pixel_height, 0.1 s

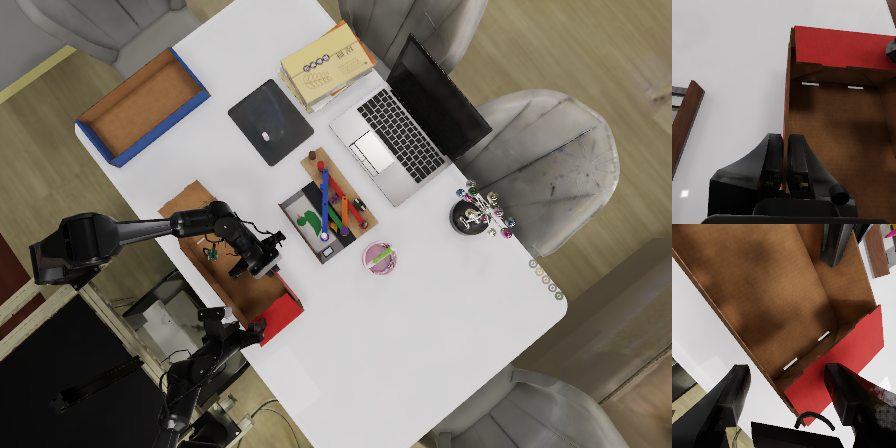R -218 995 -166, 33 90 29, 91 -38 13, 64. L -164 1017 -29, 40 75 -53, -77 -4 -64, 2. Camera 1063, 0 100 9, 100 0 0

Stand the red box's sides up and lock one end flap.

R245325069497483511508 L270268018503501505498
